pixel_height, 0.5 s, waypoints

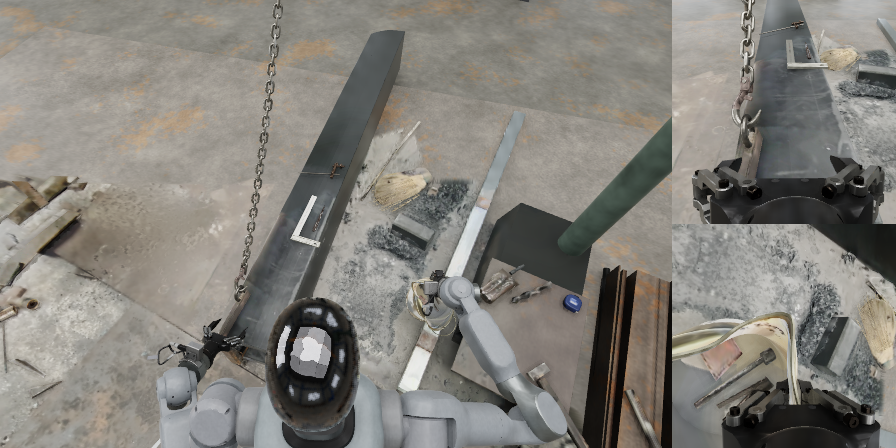R 350 1241 602, -1 84 54, 1 -54 84, 9. L -343 1225 432, 26 57 78, 95 -1 -31, 97. Camera 1382, 0 82 57, 100 0 0

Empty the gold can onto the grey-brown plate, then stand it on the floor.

R431278149503500500491
